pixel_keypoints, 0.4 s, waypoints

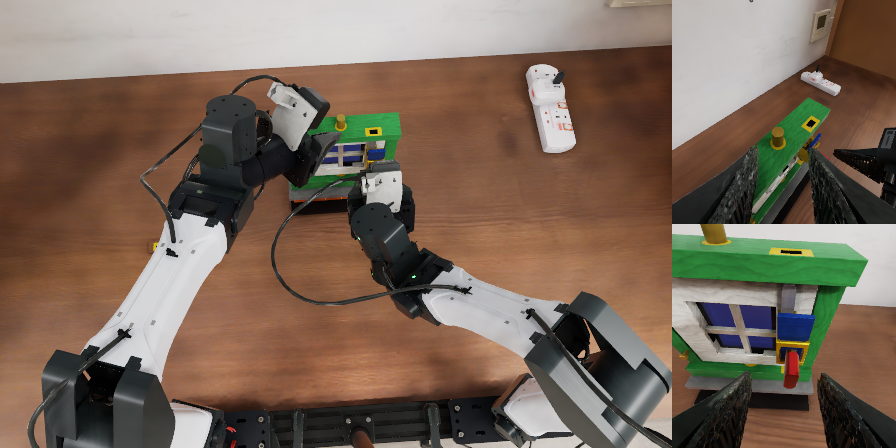R 66 -68 826, -8 -72 69, 99 -11 -1, 53. L -18 -142 730, 66 -46 59, 70 67 -26, 39. Camera 909, -1 -36 -93

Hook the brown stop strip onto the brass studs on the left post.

R611513440577466481624455469 L396423485468391501435374517
